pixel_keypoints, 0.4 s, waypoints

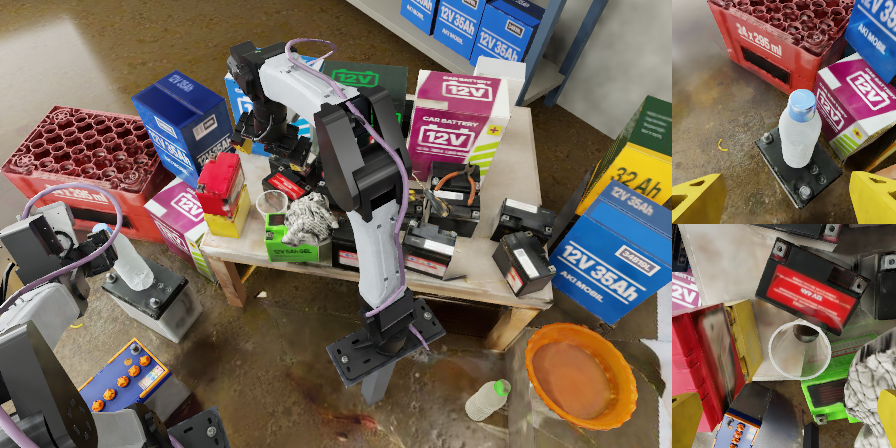R -129 -136 866, -11 42 90, 95 32 -3, 91. L -464 45 778, -36 -24 90, 89 -37 26, 64. Camera 850, 0 -57 -82

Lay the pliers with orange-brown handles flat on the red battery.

R506357492492378517540416484 L232571500271523501219552499
